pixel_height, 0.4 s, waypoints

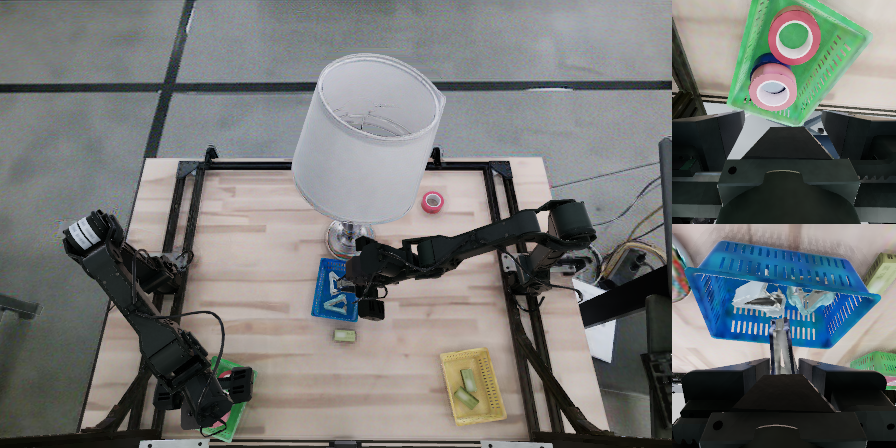R 15 942 283, -71 70 -1, 2 1 -100, 23. L -268 938 26, 3 94 -33, 100 1 10, 78. Camera 1052, -1 91 42, 100 1 0

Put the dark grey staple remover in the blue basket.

R343286087499504500477 L213402114500500500501
